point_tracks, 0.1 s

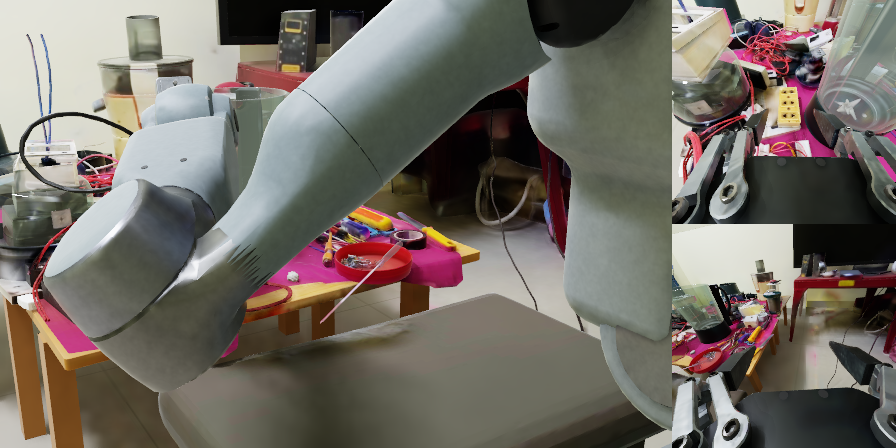R 394 -171 1210, -68 9 72, 70 -21 69, 101. L -242 -26 1102, -30 26 92, 94 -11 34, 65. Camera 398, 0 -96 -29
0: (665.2, 98.4, 1.123)
1: (569.8, 119.0, 1.168)
2: (606.8, 110.2, 1.252)
10: (174.3, 179.4, 0.991)
11: (194.9, 202.7, 1.116)
12: (134.5, 208.6, 1.087)

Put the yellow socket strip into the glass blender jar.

10: (173.3, 182.7, 0.997)
11: (192.9, 206.8, 1.121)
12: (133.3, 212.5, 1.092)
